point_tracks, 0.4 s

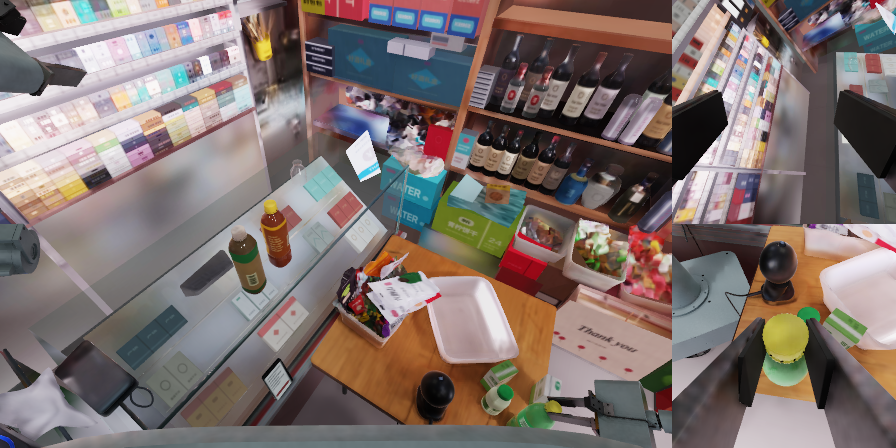R 547 461 799, -67 27 69, 42 -64 65, 30. L -423 -250 463, -3 -31 95, 71 67 24, 88. Base. Camera 1125, 0 -71 -70
0: (616.5, 415.9, 0.715)
1: (555.4, 419.1, 0.783)
2: (554.9, 398.9, 0.815)
10: (-48.1, 29.2, 0.349)
11: (77.6, 80.3, 0.476)
12: (8.8, 21.1, 0.450)
base: (0.000, 0.000, 0.000)

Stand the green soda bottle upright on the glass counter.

0: (625.8, 410.2, 0.691)
1: (561.8, 408.0, 0.767)
2: (561.4, 399.7, 0.780)
10: (-48.3, 29.1, 0.349)
11: (77.5, 80.3, 0.476)
12: (8.8, 21.1, 0.450)
